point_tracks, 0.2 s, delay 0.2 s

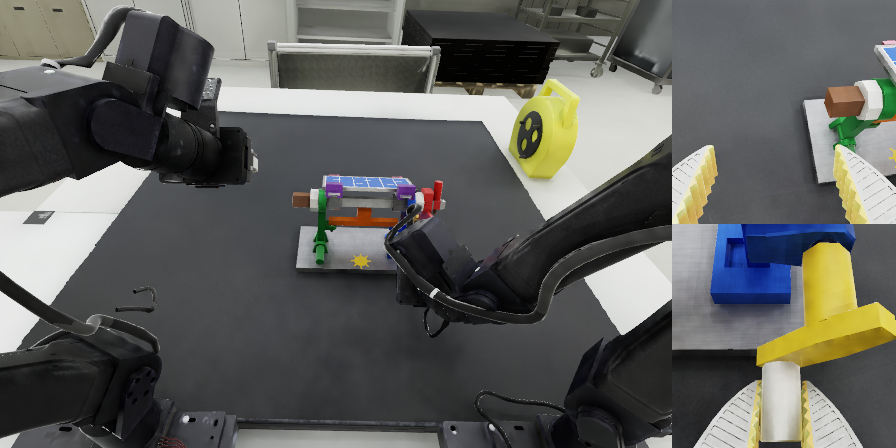R 143 87 625, -1 -1 100, 100 2 1, 14. L -145 -82 501, 13 -2 99, 99 3 -13, 49. Camera 522, 4 -76 -65
0: (437.4, 285.8, 0.505)
1: (407.5, 273.3, 0.625)
2: (426.9, 273.7, 0.625)
10: (186.4, 149.0, 0.382)
11: (256.7, 165.6, 0.497)
12: (209.8, 165.3, 0.505)

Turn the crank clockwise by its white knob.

0: (439.7, 265.9, 0.485)
1: (408.2, 254.6, 0.605)
2: (425.4, 255.4, 0.606)
10: (186.5, 148.9, 0.382)
11: (257.0, 165.7, 0.497)
12: (209.5, 165.3, 0.506)
